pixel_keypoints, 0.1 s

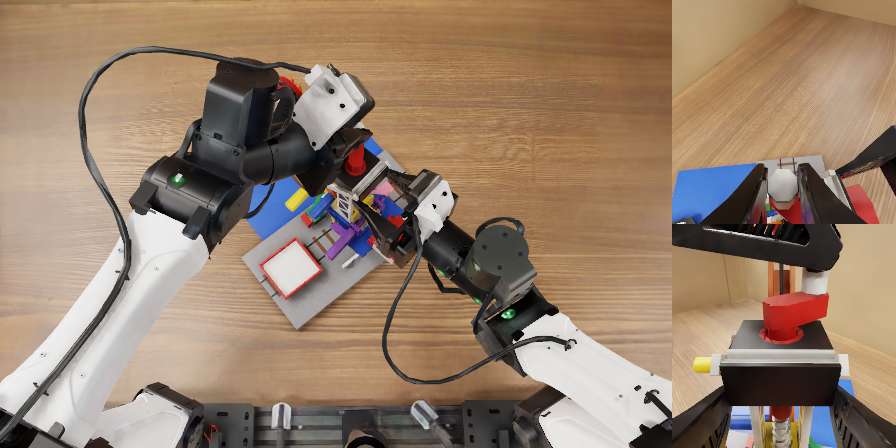R 50 -43 718, -73 -62 28, 68 -70 22, 54. L 25 -111 664, 74 -30 61, 54 79 -27, 15. Camera 890, -1 -31 -95

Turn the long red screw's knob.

R612539500521478501556423499 L434397498523380499509350496
